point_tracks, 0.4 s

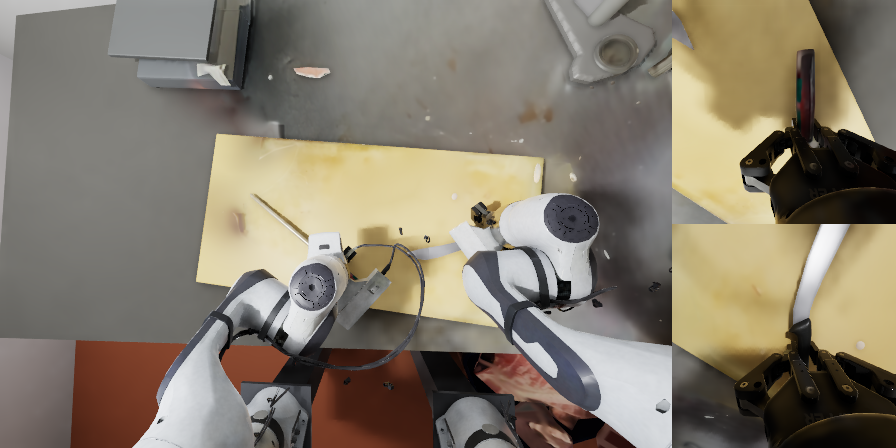R 366 15 747, 12 6 99, -57 -81 12, 24. L 5 116 777, 11 7 99, -65 76 2, 27. Camera 833, -11 -6 -99
0: (502.1, 227.6, 0.628)
1: (486.9, 237.2, 0.744)
2: (475.8, 222.9, 0.749)
10: (332.0, 272.3, 0.658)
11: (332.1, 274.8, 0.778)
12: (343.7, 261.4, 0.777)

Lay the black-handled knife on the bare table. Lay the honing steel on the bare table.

0: (515.2, 215.2, 0.579)
1: (492.9, 223.6, 0.697)
2: (487.6, 216.6, 0.699)
10: (327.9, 264.0, 0.609)
11: (332.2, 263.3, 0.728)
12: (337.4, 256.9, 0.728)
